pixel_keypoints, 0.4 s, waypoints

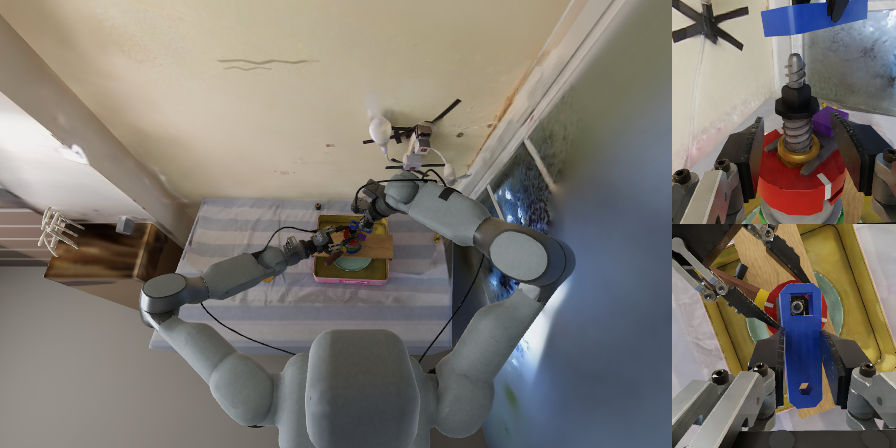R 82 5 1116, -28 31 91, 40 -82 40, 25. L 53 31 1180, 89 -30 33, 42 82 -39, 43. Camera 1293, -1 -43 -90

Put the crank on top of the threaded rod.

R537485500522507503525497497 L486528501518521503512503499
